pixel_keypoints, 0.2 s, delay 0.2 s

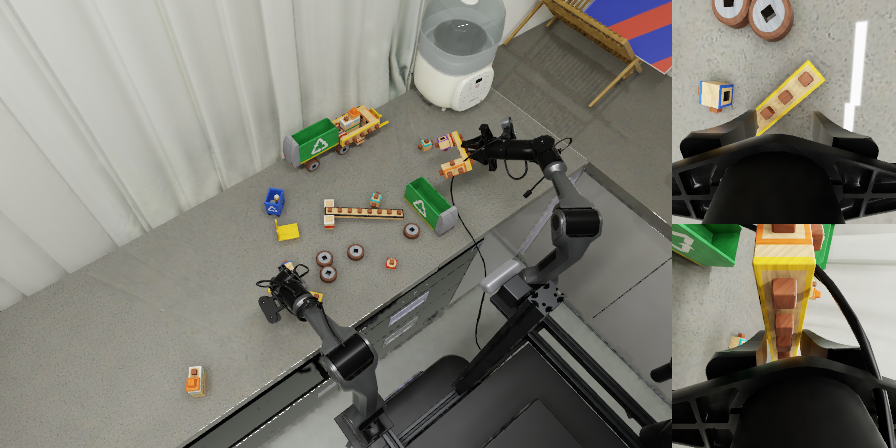R 392 -222 1411, -77 -17 61, -38 -64 -66, 31. L -99 196 1328, 3 22 97, 54 82 -20, 54. Camera 1302, 0 -52 -85

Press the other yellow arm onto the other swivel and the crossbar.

R670393500631392493630385507 L466586507465615502459582504
